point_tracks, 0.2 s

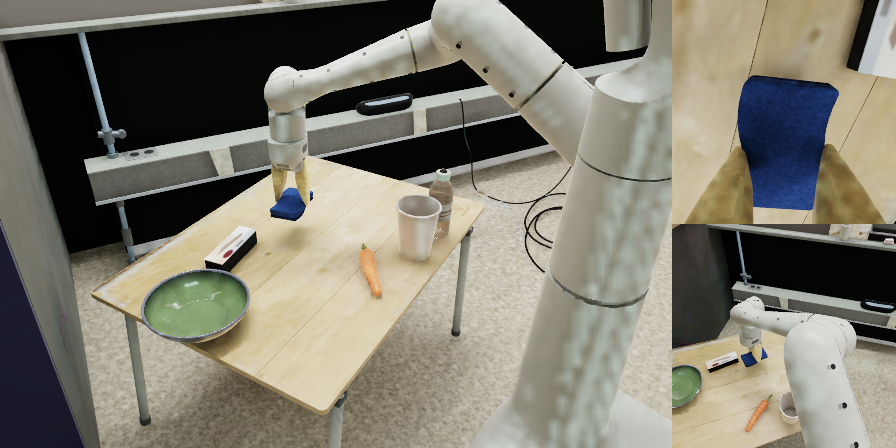R -105 -56 1347, 0 85 53, -97 -12 21, 62. Camera 775, 0 -84 -54
0: (289.3, 154.2, 1.283)
1: (308.4, 202.3, 1.338)
2: (275.3, 198.3, 1.355)

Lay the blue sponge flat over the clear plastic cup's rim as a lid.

0: (301.5, 144.1, 1.263)
1: (311.9, 191.9, 1.325)
2: (294.2, 190.4, 1.330)
